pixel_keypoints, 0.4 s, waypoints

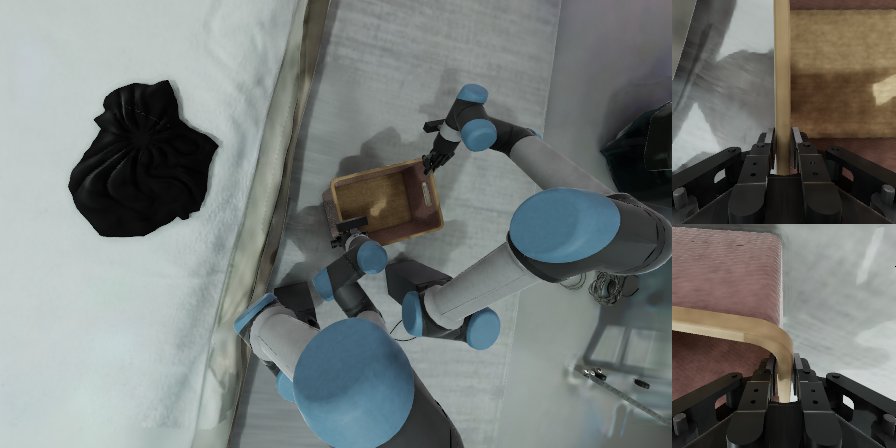R 344 -195 959, -13 57 81, 91 -26 33, 13. L 30 39 916, -21 -16 96, 95 -25 17, 14. Camera 1124, 20 8 -98

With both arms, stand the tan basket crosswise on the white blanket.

R620376426599420435604418431 L520533418513519428507521430
